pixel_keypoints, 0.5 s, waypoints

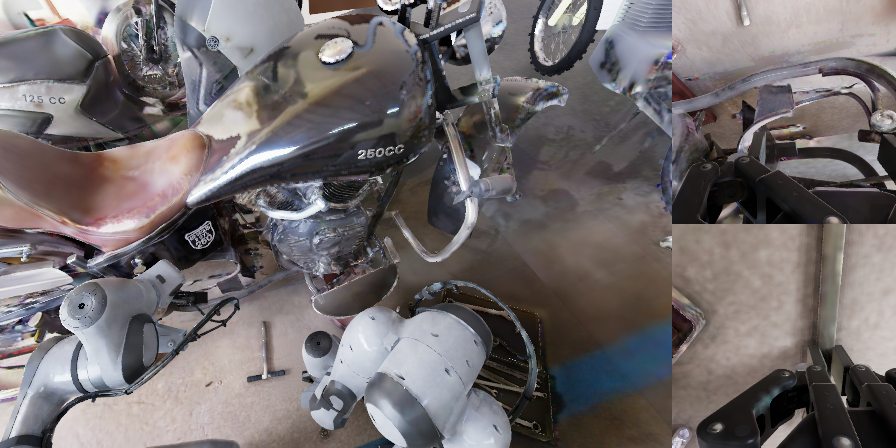R -38 510 1047, 1 64 77, -100 4 -2, 14. L -382 189 817, -2 20 98, -100 5 -3, 89. Camera 1146, -1 -64 -76

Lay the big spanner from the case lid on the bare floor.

R487718500495734500481735500
